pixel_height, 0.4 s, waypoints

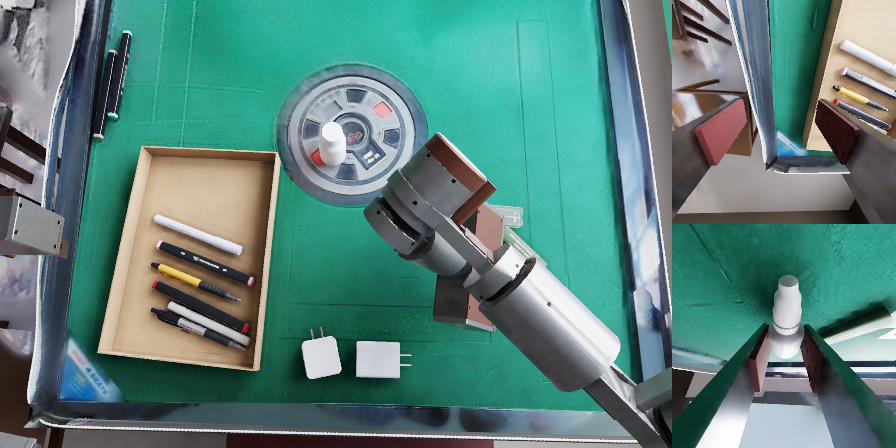R 221 737 93, 60 80 -9, 16 0 99, 24. L -394 633 126, 0 100 0, 100 0 -3, 60. Camera 763, -2 97 24, 100 2 0

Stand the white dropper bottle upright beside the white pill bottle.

R484245056508503530476 L034248131500500500499
